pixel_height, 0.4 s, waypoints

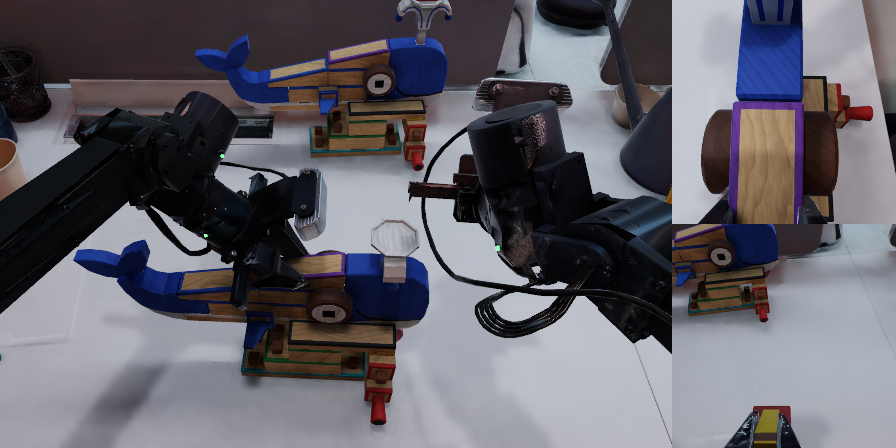R 159 414 409, 7 53 85, 100 0 -9, 9. L -32 529 377, 69 73 -2, -4 0 -100, 31. Camera 707, 1 77 64, 100 -1 0

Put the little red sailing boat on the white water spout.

R436189302502498500491 L301269178500500500487
